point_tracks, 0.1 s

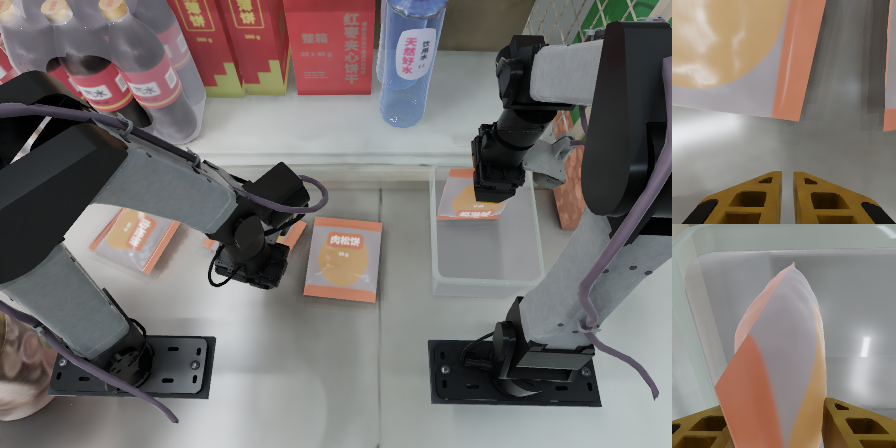R 231 -64 743, -4 42 91, -7 91 -42, 31. L -119 82 753, 3 43 90, 96 25 -15, 4. Camera 783, -3 -43 -90
0: (511.8, 138.8, 0.634)
1: (482.0, 169.1, 0.754)
2: (484.1, 197.5, 0.732)
10: (246.4, 246.5, 0.645)
11: (268.5, 277.8, 0.751)
12: (254.4, 273.7, 0.755)

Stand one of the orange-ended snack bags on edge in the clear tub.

0: (512.0, 139.5, 0.634)
1: (482.1, 170.2, 0.754)
2: (484.1, 198.0, 0.732)
10: (246.2, 246.3, 0.645)
11: (268.3, 277.6, 0.751)
12: (254.4, 273.6, 0.755)
